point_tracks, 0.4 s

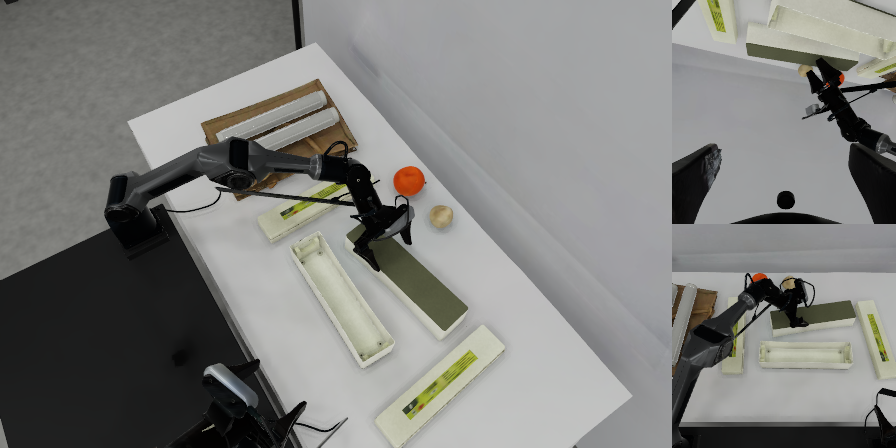R -98 263 810, 63 -34 70, -75 -50 44, 100. L 132 69 1197, 42 81 41, 75 -57 34, 100. Camera 1157, 0 -51 -86
0: (215.8, 434.3, 0.726)
1: (302.1, 412.2, 0.783)
2: (250.4, 364.3, 0.836)
10: (371.7, 211.7, 1.148)
11: (409.0, 238.4, 1.218)
12: (373.2, 267.9, 1.177)

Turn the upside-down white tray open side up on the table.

0: (215.8, 434.3, 0.726)
1: (302.0, 412.2, 0.783)
2: (250.4, 364.3, 0.836)
10: (370.9, 216.9, 1.164)
11: (407.6, 243.1, 1.234)
12: (372.3, 272.2, 1.192)
